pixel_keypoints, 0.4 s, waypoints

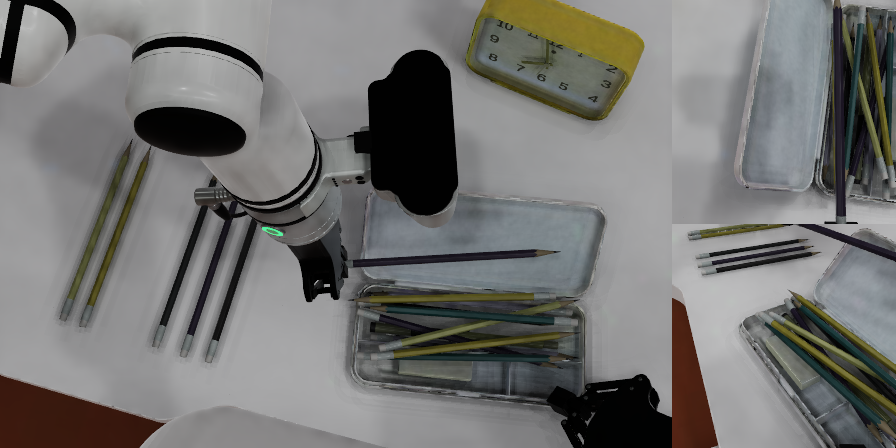R 190 149 718, -59 -21 78, 60 -75 26, 0. L -1 31 678, 18 33 93, 4 94 -34, 6. Camera 752, 0 -33 -94

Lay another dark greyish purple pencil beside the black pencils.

R853852500718779500731750500 L397587478442644490425614486
